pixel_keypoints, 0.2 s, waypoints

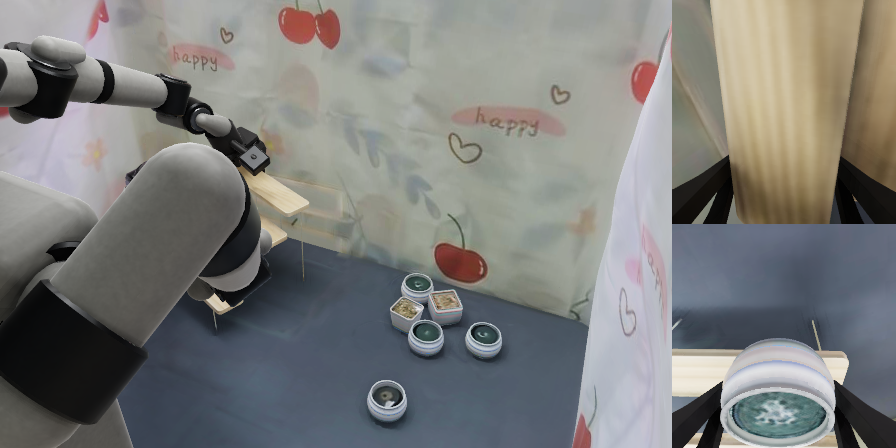R -311 60 1119, 10 75 65, -68 -43 59, 63. L -176 -89 1199, 31 66 68, -70 65 -31, 62. Camera 818, 0 -81 -58

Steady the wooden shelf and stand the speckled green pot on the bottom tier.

R317471503347558504326530501 L386366501398452501426417500
